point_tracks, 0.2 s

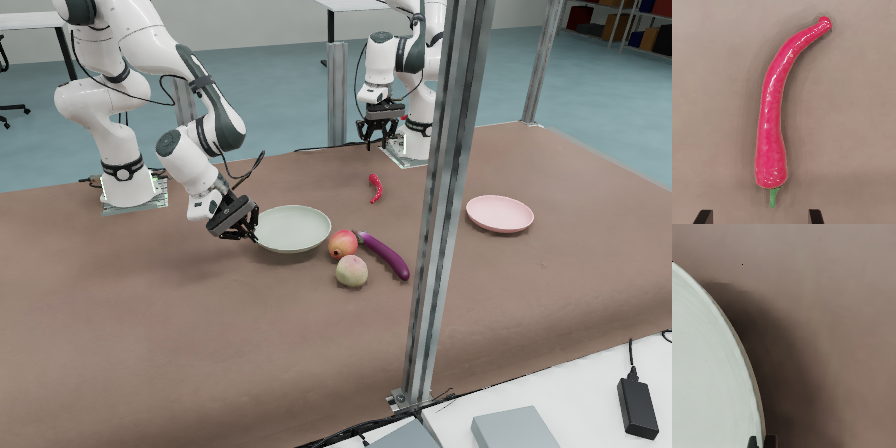R -223 36 1257, 42 61 67, -77 63 -9, 5. L 133 -257 1552, 0 83 55, -97 14 -20, 51. Camera 775, 0 -84 -55
0: (227.6, 209.1, 1.177)
1: (256.9, 234.4, 1.258)
2: (249.7, 240.2, 1.256)
10: (377.6, 111.6, 1.486)
11: (365.7, 147.6, 1.545)
12: (386.2, 145.4, 1.559)

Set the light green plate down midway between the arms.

0: (228.1, 213.0, 1.184)
1: (256.5, 238.4, 1.265)
2: (250.7, 243.1, 1.263)
10: (377.6, 111.6, 1.486)
11: (365.7, 147.7, 1.545)
12: (386.1, 145.5, 1.559)
